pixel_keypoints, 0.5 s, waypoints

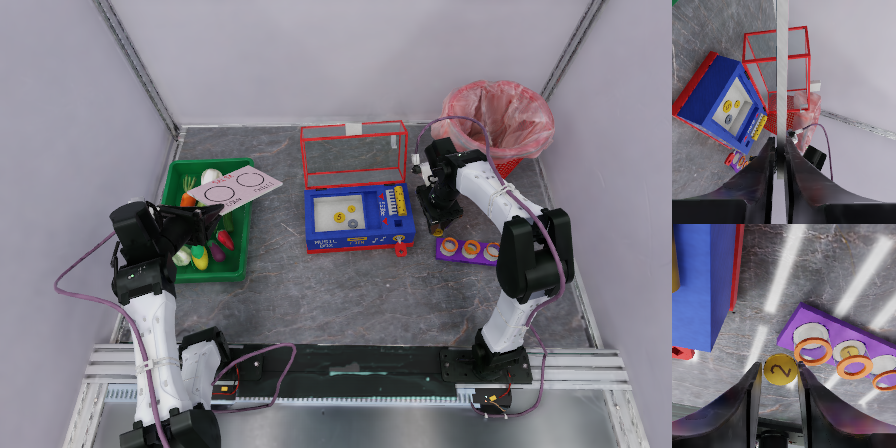R 251 6 973, -4 38 93, 95 -29 16, 26. L -248 -32 808, 24 -56 79, 9 -80 -59, 6. Camera 949, -3 -49 -87

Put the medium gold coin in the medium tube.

R632484500608515501622508499 L350529500381472502382483497
